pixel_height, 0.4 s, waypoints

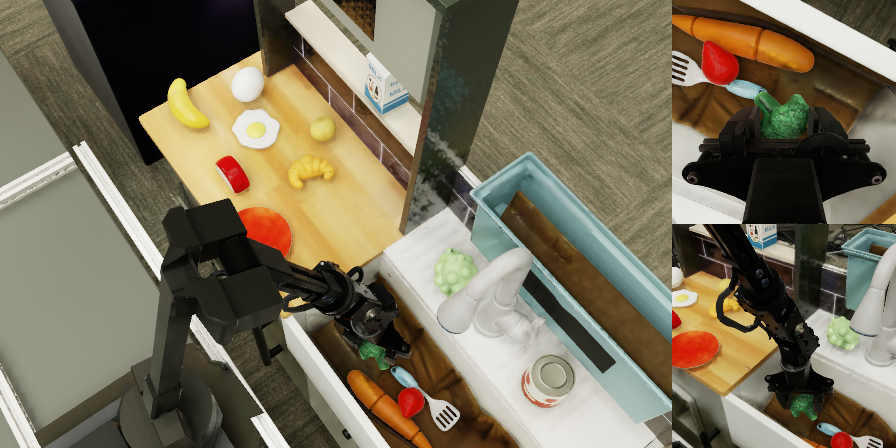R 50 881 279, 15 99 1, -87 13 48, 39. Camera 993, 0 89 46, 100 0 0

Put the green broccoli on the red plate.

R328297185489496505493
